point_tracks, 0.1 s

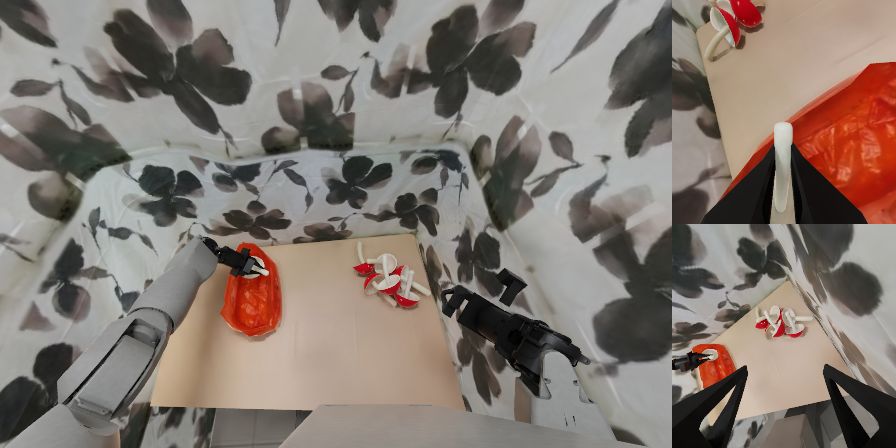R 285 181 577, -8 -5 100, 85 52 9, 89. L -276 171 938, 68 46 56, -37 89 -27, 16. Base. Head 0 58. Camera 978, 0 -54 -84
0: (500.0, 328.0, 0.458)
1: (442.2, 292.2, 0.572)
2: (481.1, 315.7, 0.582)
10: (231.1, 257.7, 0.870)
11: (258.8, 275.0, 0.933)
12: (263.2, 265.8, 0.943)
base: (0.000, 0.000, 0.000)
head: (0.000, 1.007)

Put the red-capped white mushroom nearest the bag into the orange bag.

0: (499.9, 328.1, 0.458)
1: (442.3, 292.2, 0.572)
2: (481.1, 315.7, 0.582)
10: (231.2, 257.6, 0.870)
11: (257.6, 277.6, 0.930)
12: (264.6, 262.9, 0.946)
